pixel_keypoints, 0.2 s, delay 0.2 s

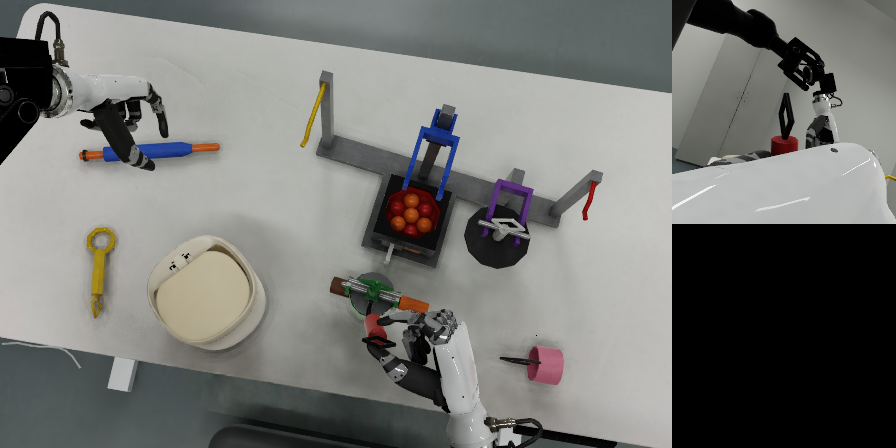R 44 123 736, -91 -34 -24, 38 -91 -14, 21, tips -42 132 183, -42 174 195, -48 131 147, -67 136 137, -87 143 130. L -225 -96 824, 47 61 64, 14 -77 63, 50, tips 17 101 196, 16 181 199, 28 130 154, 49 134 149, 71 139 144. Camera 967, 0 -26 -97

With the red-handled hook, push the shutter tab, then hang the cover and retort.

R635682503541649499547625504i500501500 L256280500332357502313419498t500500500
